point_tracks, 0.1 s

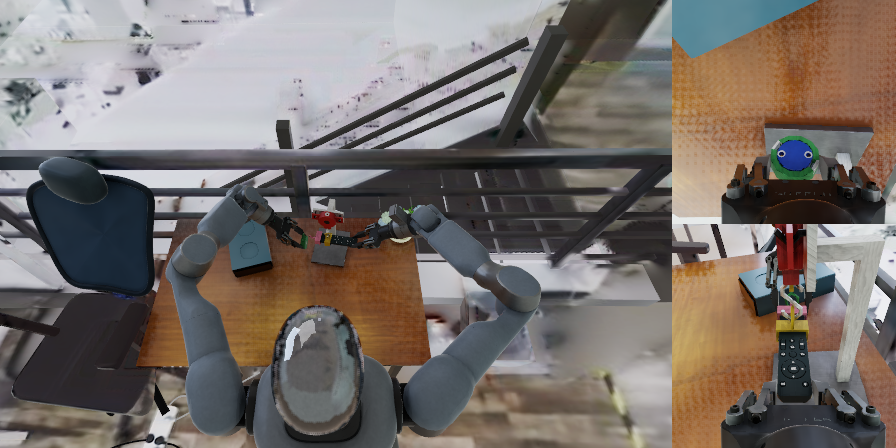R 63 66 1309, -76 27 59, 18 -78 59, 37. L -126 67 1375, 66 51 55, 17 -82 55, 52. Camera 1268, -1 -55 -84
0: (380.9, 233.8, 1.238)
1: (352.1, 248.6, 1.292)
2: (354.6, 235.9, 1.326)
10: (279.8, 225.6, 1.308)
11: (305.1, 233.7, 1.395)
12: (301.0, 249.6, 1.355)

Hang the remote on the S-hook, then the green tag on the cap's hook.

0: (380.6, 235.4, 1.243)
1: (352.9, 245.5, 1.309)
2: (353.7, 240.9, 1.320)
10: (279.8, 225.5, 1.308)
11: (304.0, 238.1, 1.383)
12: (302.3, 244.9, 1.366)
